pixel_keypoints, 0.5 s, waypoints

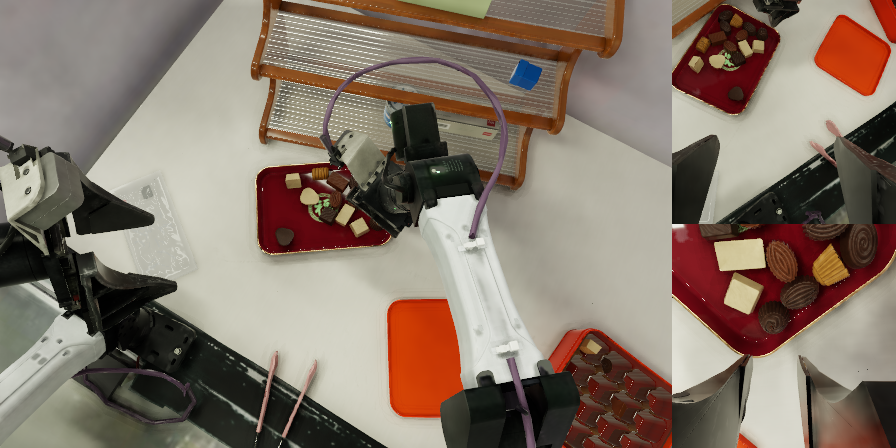R 85 -18 718, -30 3 95, 57 -80 21, 32. L -193 27 451, 84 -19 51, 46 76 -46, 86. Camera 761, 0 -27 -96

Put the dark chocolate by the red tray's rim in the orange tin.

R580473509537497507552463506 L179583500332601500305482500
